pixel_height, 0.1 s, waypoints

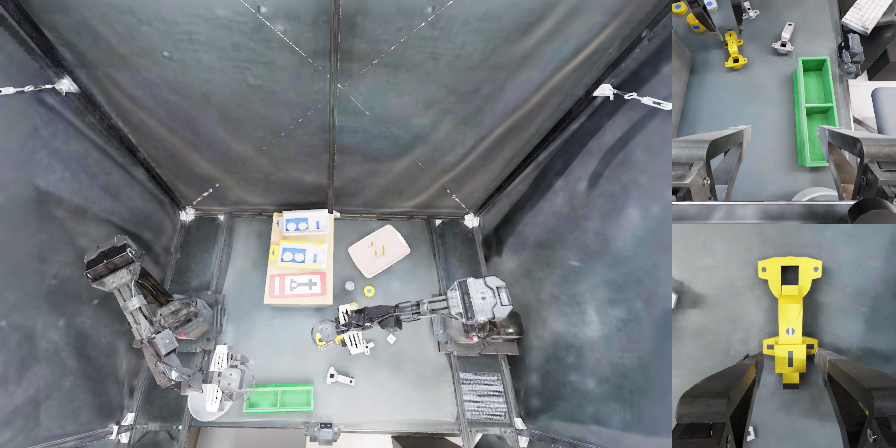R 41 1105 121, -37 92 -12, -25 2 97, 39. L -220 956 -6, 60 80 0, -1 1 -100, 62. Camera 1135, 2 90 44, 100 -3 0

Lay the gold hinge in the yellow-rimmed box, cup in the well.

R337335033497501515501 L248376178500500500501
